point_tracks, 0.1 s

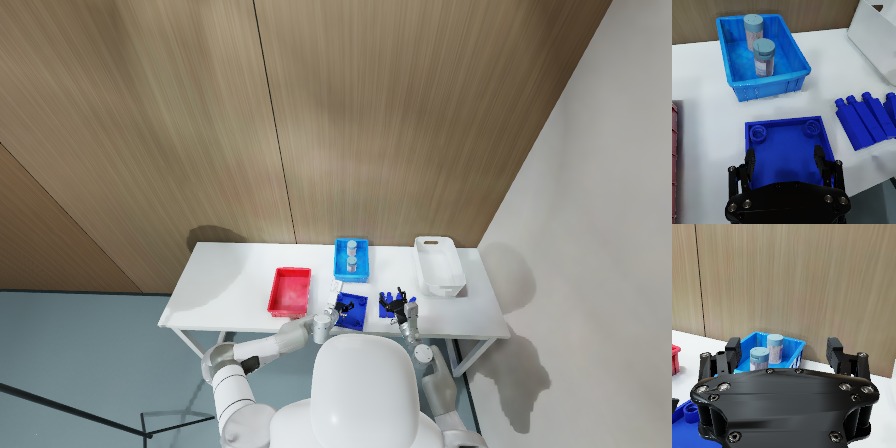R 219 279 1151, -29 -70 65, 95 -26 14, 71. L 29 340 1261, 31 -13 94, 95 14 -29, 71. Camera 1269, -1 -69 -72
0: (404.0, 321.2, 1.074)
1: (380.1, 296.9, 1.145)
2: (401.1, 290.2, 1.158)
10: (333.8, 313.0, 1.148)
11: (352.5, 303.8, 1.247)
12: (332.8, 299.2, 1.274)

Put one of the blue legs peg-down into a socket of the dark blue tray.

10: (328.2, 313.7, 1.157)
11: (344.6, 306.1, 1.265)
12: (324.8, 301.9, 1.284)
